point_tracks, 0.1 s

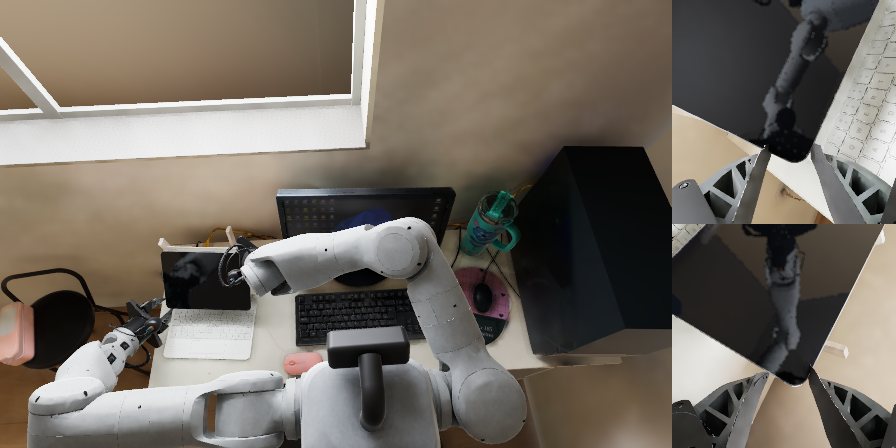R -249 96 1089, -39 -3 92, -47 -86 -22, 40. L -494 235 1140, 25 -37 90, 43 87 24, 39. Camera 1176, -1 -48 -88
0: (255.3, 263.6, 0.978)
1: (252.5, 267.4, 1.096)
2: (241.4, 249.4, 1.083)
10: (138.6, 329.3, 1.032)
11: (172.7, 312.4, 1.147)
12: (162.0, 295.9, 1.133)

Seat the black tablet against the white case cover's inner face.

0: (252.6, 264.7, 0.985)
1: (248.4, 268.5, 1.101)
2: (238.0, 252.0, 1.088)
10: (144.5, 323.3, 1.044)
11: (178.6, 305.7, 1.156)
12: (168.6, 290.5, 1.142)
